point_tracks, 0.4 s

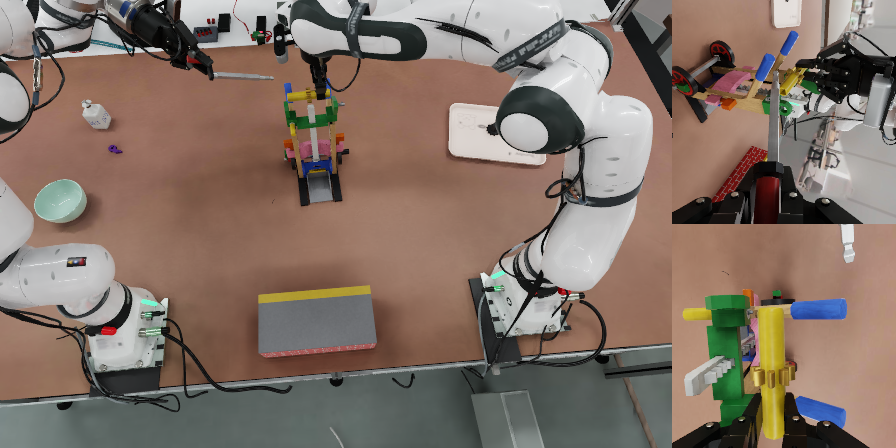R -40 -337 985, 3 43 90, -12 -89 43, 21. L -313 -381 928, 81 56 16, 40 -35 -85, 22. Camera 1050, -1 -42 -91
0: (316.9, 52.4, 0.877)
1: (321.2, 97.8, 0.977)
2: (319.5, 85.7, 0.994)
10: (161.3, 33.3, 0.909)
11: (206.7, 58.9, 0.910)
12: (204.6, 71.1, 0.946)

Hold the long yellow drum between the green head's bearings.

0: (316.9, 52.5, 0.878)
1: (320.8, 94.7, 0.981)
2: (320.0, 88.9, 0.990)
10: (163.4, 58.2, 0.952)
11: (203.5, 81.7, 0.940)
12: (204.1, 87.5, 0.958)
